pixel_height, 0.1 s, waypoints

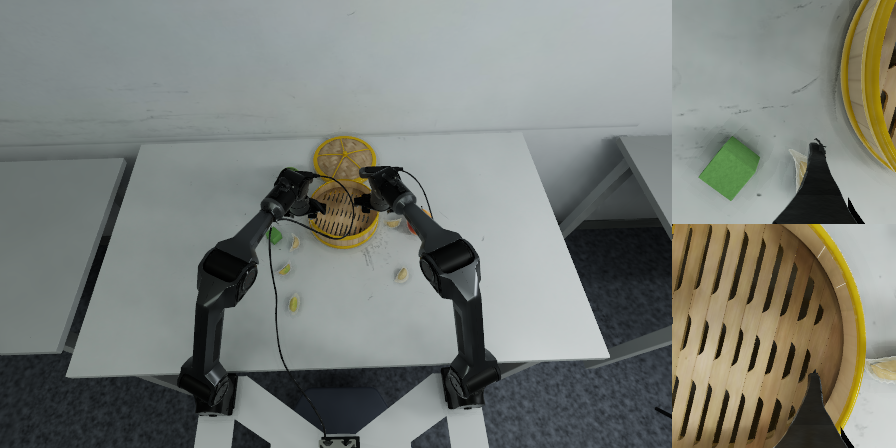R 108 909 600, 1 96 28, 100 -2 1, 53. L -113 902 578, 0 97 24, 100 2 -9, 48. Camera 996, -1 86 52, 100 2 0

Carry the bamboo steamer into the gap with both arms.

R378209087500502500501 L305210092505492499501
